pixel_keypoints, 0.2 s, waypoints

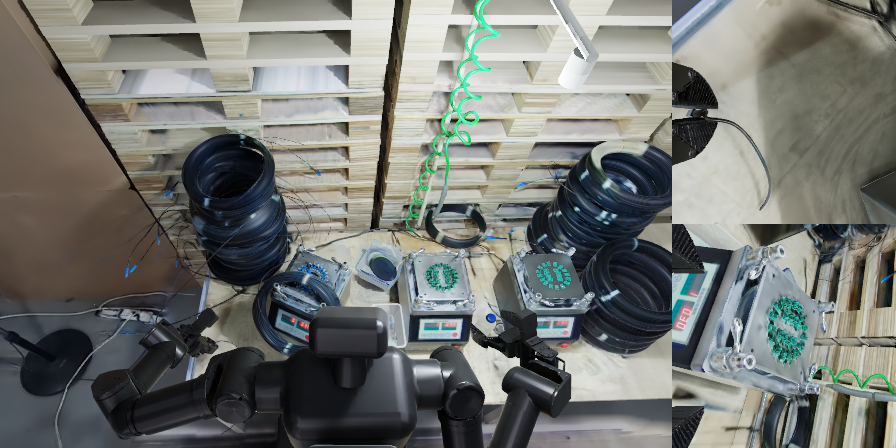R 461 294 1242, -32 -29 90, 92 -31 23, 105. L -452 448 1464, 21 36 91, 71 58 -40, 7. Camera 1518, 0 -57 -82

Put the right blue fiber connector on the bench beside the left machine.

L362678504380685505378681502
